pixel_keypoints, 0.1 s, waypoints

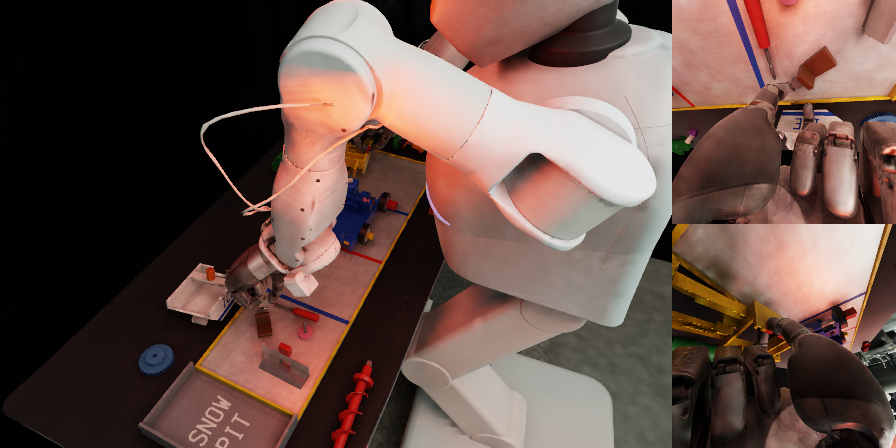R 88 -201 1231, -14 82 56, 96 25 -13, 5, tips -45 -87 191, -44 -98 192, -28 -77 96, -8 -81 90, 9 -89 81. L -149 152 883, 2 80 61, -97 15 -16, 32, tips -54 73 195, -53 115 196, -29 79 95, -10 81 92, 9 87 82. Camera 765, 0 -73 -68

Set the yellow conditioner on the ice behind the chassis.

R553329475542393476548395477t500500500 L416547500413619501436612500t500500500i500500500r500500500l500500500
